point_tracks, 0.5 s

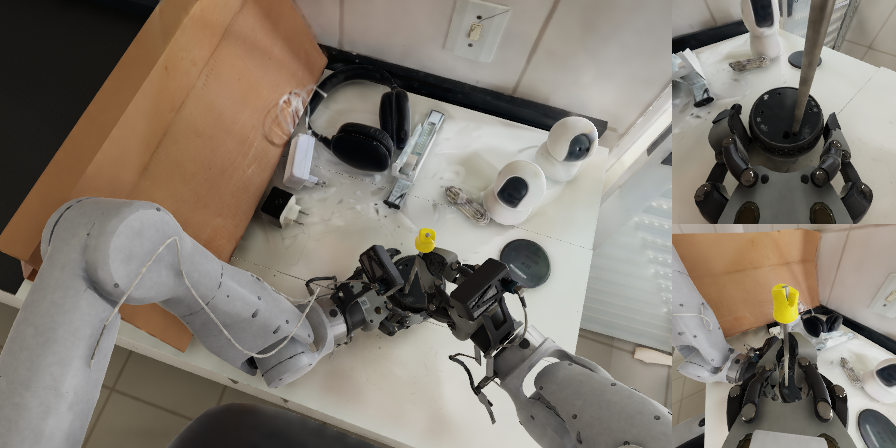R 112 45 738, -65 -68 34, 76 -60 26, 5. L 127 97 913, 85 -32 41, 47 81 -35, 103. Camera 904, 0 -40 -92
0: (490.7, 326.7, 0.697)
1: (415.3, 264.2, 0.735)
2: (429.4, 252.3, 0.741)
10: (352.0, 312.7, 0.864)
11: (435.2, 316.9, 0.891)
12: (395.5, 252.5, 0.934)

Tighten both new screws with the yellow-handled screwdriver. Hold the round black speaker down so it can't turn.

0: (461.7, 345.7, 0.690)
1: (414.0, 263.0, 0.739)
2: (428.0, 257.9, 0.742)
10: (352.0, 312.8, 0.864)
11: (428.3, 305.8, 0.898)
12: (402.0, 263.1, 0.927)
